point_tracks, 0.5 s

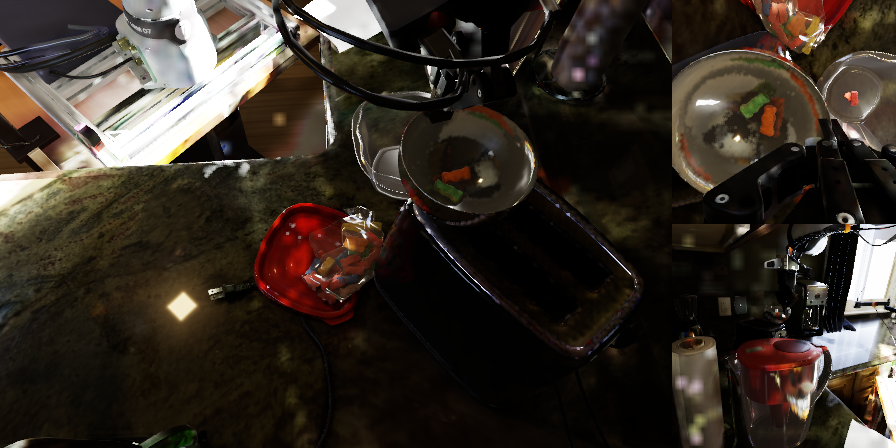R 99 -109 405, -2 47 88, -30 -84 44, 4. Camera 568, 0 -46 -89
0: (482.4, -14.4, 0.299)
1: (446.6, 117.3, 0.399)
2: (436.1, 98.9, 0.410)

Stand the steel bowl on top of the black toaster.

0: (503.4, -9.9, 0.306)
1: (464.6, 115.5, 0.408)
2: (455.4, 100.3, 0.417)
